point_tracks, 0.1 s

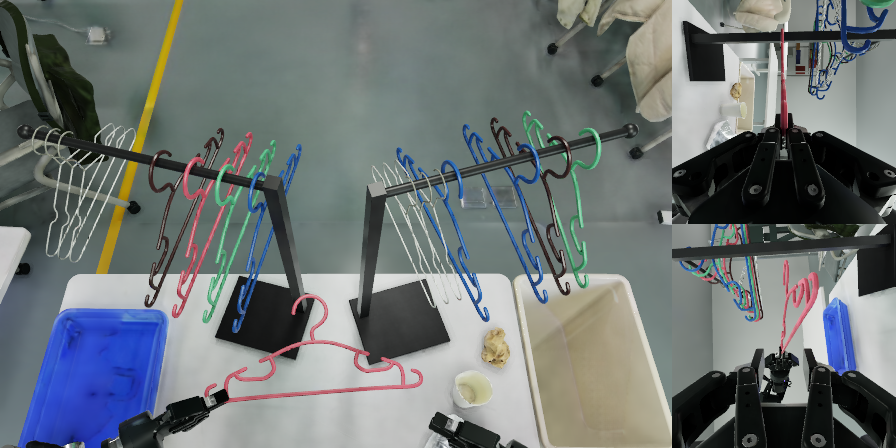R 174 339 824, -87 -41 29, 2 55 83, 39. L -201 305 850, 88 -37 30, 8 -51 -86, 6. Camera 1223, -1 -48 -88
0: (506.3, 461.6, 0.789)
1: (440.8, 419.3, 0.799)
2: (435.4, 426.5, 0.849)
10: (153.4, 431.3, 0.814)
11: (220.4, 396.1, 0.838)
12: (222.2, 399.1, 0.861)

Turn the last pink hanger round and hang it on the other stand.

0: (506.3, 461.6, 0.789)
1: (440.8, 419.3, 0.799)
2: (435.4, 426.6, 0.849)
10: (156.6, 428.4, 0.818)
11: (223.5, 395.1, 0.841)
12: (225.3, 397.6, 0.858)
